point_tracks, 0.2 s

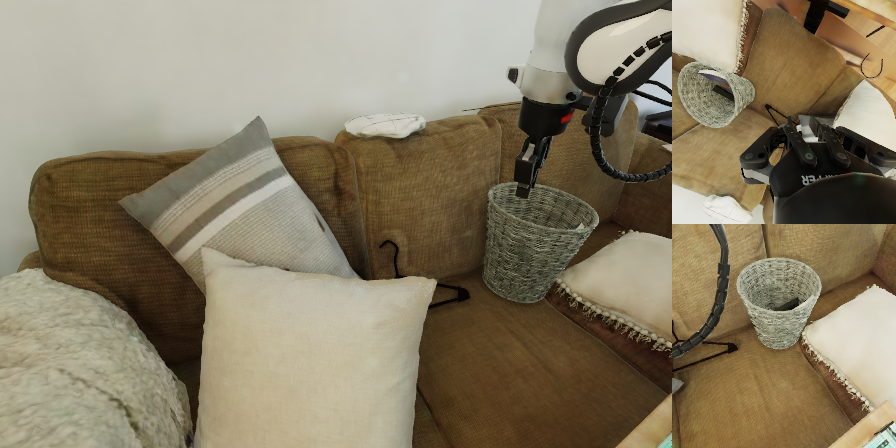R 342 -67 751, 6 79 61, -59 52 -62, 37. Camera 842, 3 -83 -56
0: (541.9, 124.3, 0.678)
1: (531.0, 179.4, 0.769)
2: (521.2, 194.3, 0.733)

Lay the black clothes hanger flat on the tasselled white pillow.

0: (507.3, 145.3, 0.747)
1: (495.4, 191.5, 0.844)
2: (489.8, 207.4, 0.804)
